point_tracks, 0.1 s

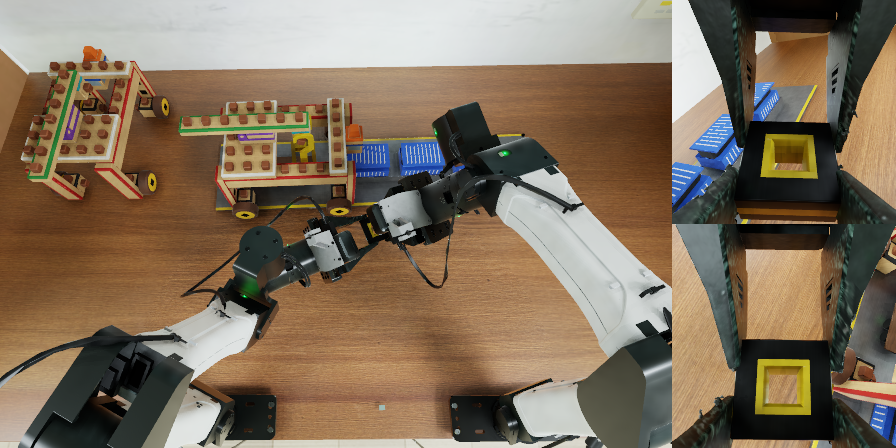R 82 0 651, -62 30 73, -38 -92 6, 44. L 47 14 657, 89 -36 26, 39 92 -7, 44. Camera 785, -1 -36 -93
0: (448.1, 198.2, 0.564)
1: (394.7, 242.1, 0.650)
2: (379.5, 205.4, 0.653)
10: (297.1, 261.4, 0.625)
11: (372.7, 251.0, 0.655)
12: (357.2, 214.9, 0.659)

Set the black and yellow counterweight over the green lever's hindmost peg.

0: (448.1, 198.2, 0.564)
1: (394.3, 241.1, 0.650)
2: (379.9, 206.5, 0.653)
10: (297.1, 261.4, 0.625)
11: (367.4, 238.6, 0.656)
12: (362.5, 227.3, 0.657)
